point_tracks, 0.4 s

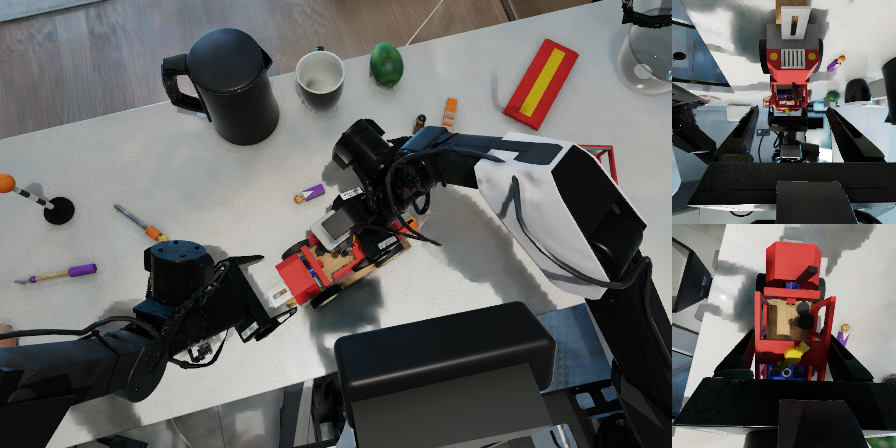R 15 31 718, -43 49 76, -55 -81 21, 77. L -89 89 656, 57 -18 80, -55 -81 21, 85. Camera 816, 0 -27 -96
0: (384.1, 204.2, 0.627)
1: (362.6, 268.8, 0.708)
2: (328.7, 219.2, 0.728)
10: (209.4, 312.8, 0.560)
11: (256.2, 255.6, 0.667)
12: (293.9, 315.7, 0.645)

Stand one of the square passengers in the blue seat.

0: (390.4, 197.2, 0.619)
1: (370.1, 266.7, 0.698)
2: (332.1, 211.6, 0.721)
10: (209.5, 312.9, 0.559)
11: (256.4, 255.7, 0.667)
12: (294.0, 315.7, 0.645)
